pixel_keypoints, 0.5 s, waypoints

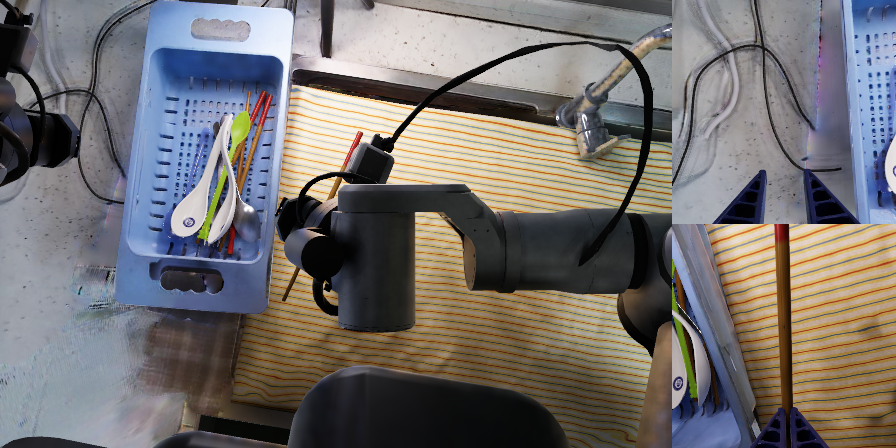R -23 12 978, -18 -11 98, 87 45 21, 5. L -321 -101 944, 5 -17 98, 99 15 -3, 24. Camera 1056, 0 -20 -98

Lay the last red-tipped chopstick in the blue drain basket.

R427431554387419538401426541 L171379500239372500197363500
